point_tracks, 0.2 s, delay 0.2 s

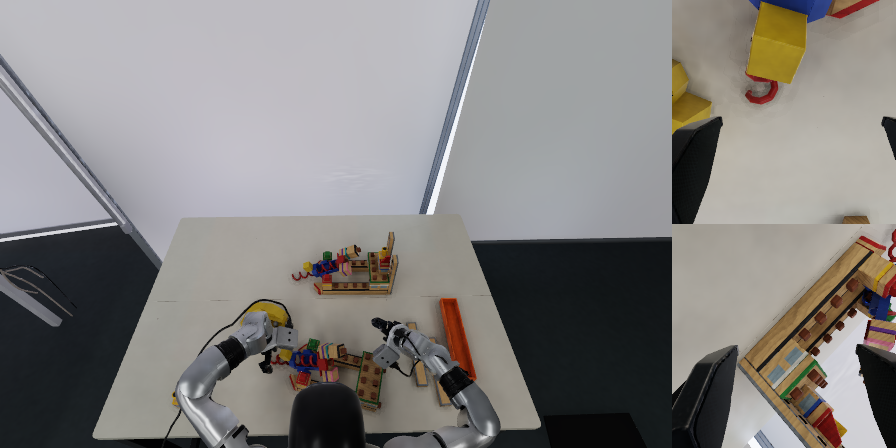R 130 297 945, -40 2 92, -70 -65 -29, 56. L -178 363 903, 6 71 70, 1 70 -71, 81. Camera 1015, 0 -67 -74
0: (405.5, 339.5, 0.835)
1: (389.4, 334.2, 0.956)
2: (372.0, 319.6, 0.934)
10: (261.8, 335.1, 0.819)
11: (268.9, 374.5, 0.867)
12: (273.8, 338.2, 0.939)

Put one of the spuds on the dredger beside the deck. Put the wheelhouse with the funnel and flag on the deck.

0: (425.9, 337.1, 0.872)
1: (422.1, 331.1, 0.994)
2: (398.1, 327.9, 0.986)
10: (248.1, 351.1, 0.837)
11: (254.3, 387.8, 0.889)
12: (240.4, 355.2, 0.945)
